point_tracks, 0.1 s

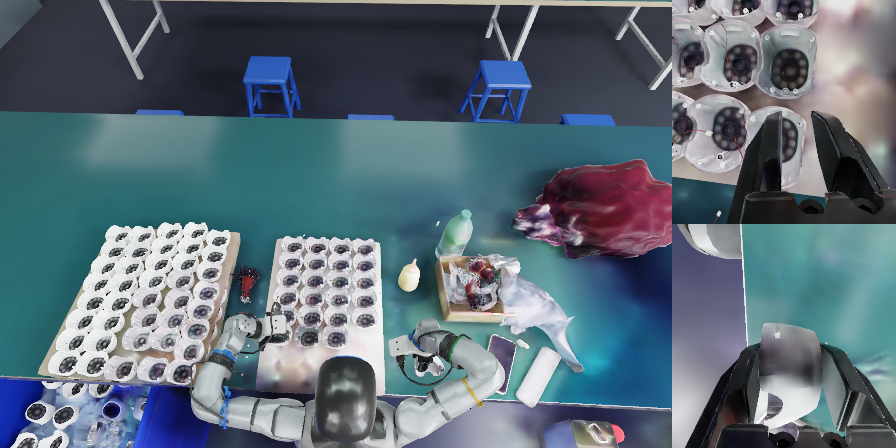R 236 390 1070, 3 73 68, -3 -68 73, 38. L -153 324 1111, 62 35 71, 7 87 -49, 21. Camera 1184, -1 -57 -82
0: (425.5, 340.4, 0.988)
1: (421.7, 372.5, 1.049)
2: (417.8, 353.0, 1.091)
10: (251.7, 328.8, 1.026)
11: (283.5, 342.1, 1.101)
12: (283.4, 328.0, 1.121)

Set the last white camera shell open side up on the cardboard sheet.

0: (422.7, 340.5, 0.967)
1: (406.2, 361.8, 1.051)
2: (407.3, 345.9, 1.078)
10: (256.5, 337.1, 1.009)
11: (294.4, 340.8, 1.081)
12: (291.4, 326.3, 1.099)
